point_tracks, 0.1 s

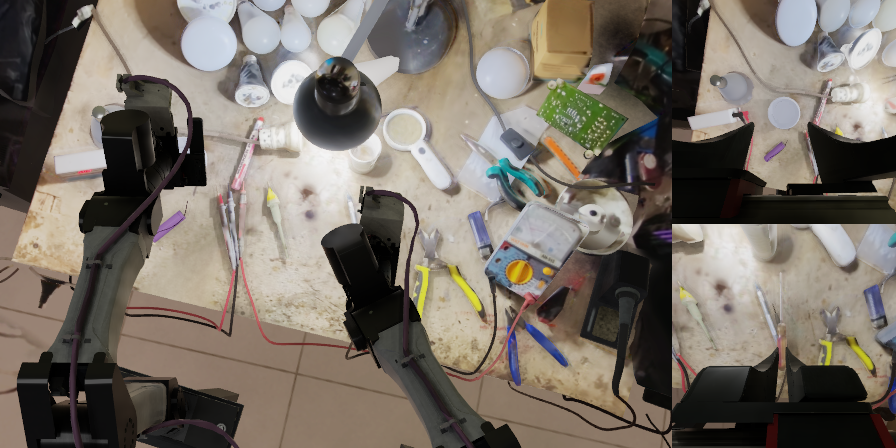R 53 53 1109, 8 -45 89, 99 11 -3, 10. L -253 -107 1081, 2 -55 84, 100 3 0, 86. Camera 1154, 0 -21 -98
0: (367.2, 300.2, 1.002)
1: (360.5, 257.0, 1.110)
2: (379.9, 259.2, 1.109)
10: (149.2, 193.4, 0.981)
11: (203.3, 153.6, 1.081)
12: (132.6, 151.8, 1.081)

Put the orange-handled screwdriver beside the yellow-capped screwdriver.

0: (336.7, 286.4, 1.008)
1: (322.4, 246.7, 1.115)
2: (335.1, 244.6, 1.115)
10: (149.1, 193.5, 0.981)
11: (203.4, 153.6, 1.081)
12: (132.5, 151.7, 1.081)
